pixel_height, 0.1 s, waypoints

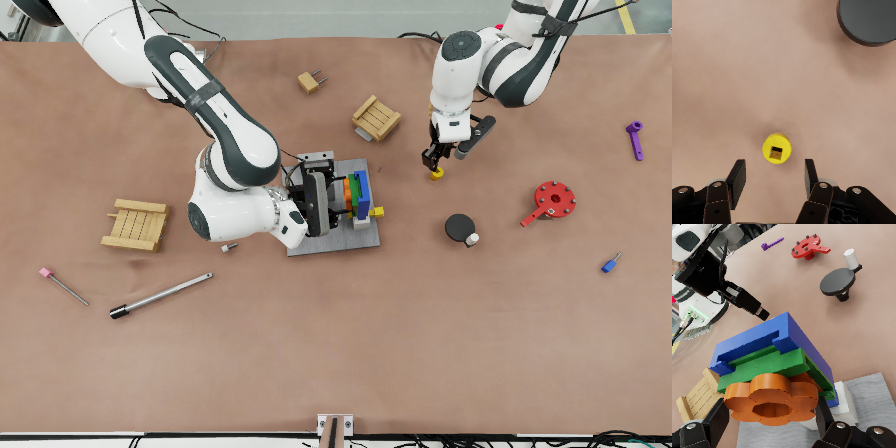R 4 762 353, 72 57 40, 9 50 -86, 74. L 261 847 490, 12 98 -13, -69 -1 -72, 54. Camera 932, -2 94 34, 100 2 0

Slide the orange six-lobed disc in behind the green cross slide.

R345197170500499499460 L439161084500500500499
